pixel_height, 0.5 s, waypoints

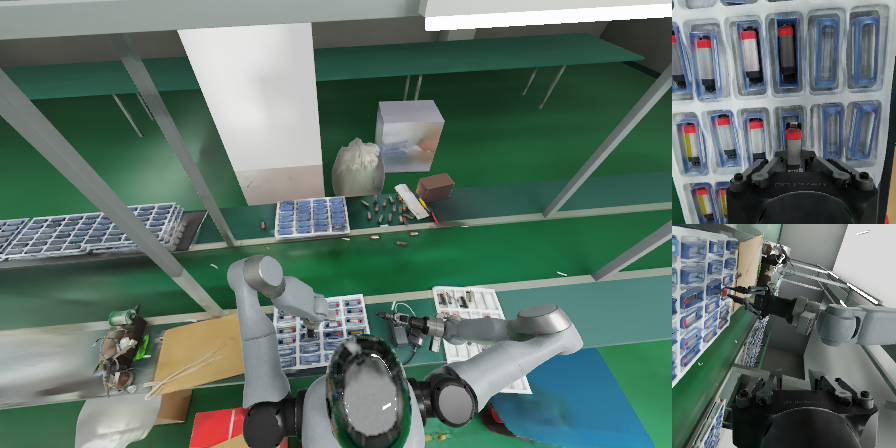R 149 1056 401, -97 -3 23, -3 -97 -24, 32. L -155 1239 384, -18 98 -1, 5 0 -100, 17. Camera 1298, -2 77 64, 100 3 0

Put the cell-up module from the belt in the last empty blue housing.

R379314243500500500501 L309335053500496500495
